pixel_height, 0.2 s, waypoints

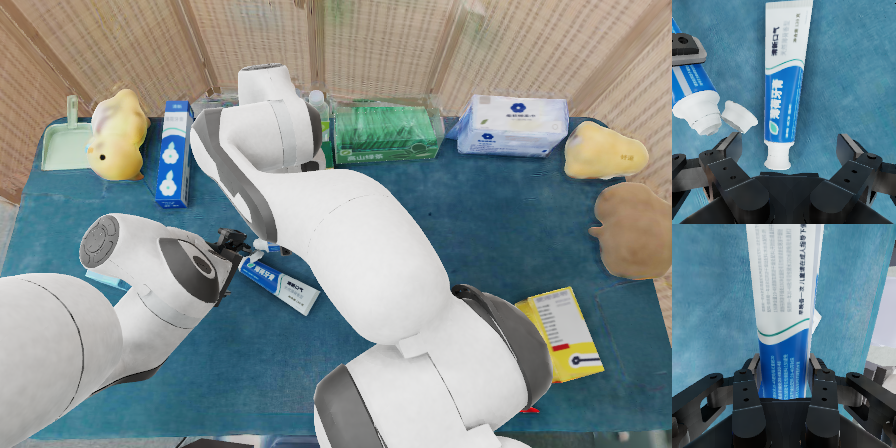R -92 767 255, 4 82 -57, 13 -57 -81, 39. L -190 792 200, 30 95 13, -43 25 -86, 85. Camera 866, 1 94 35, 100 -1 0

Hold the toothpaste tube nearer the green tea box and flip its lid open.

R285241099500500500462 L240276070500500500500
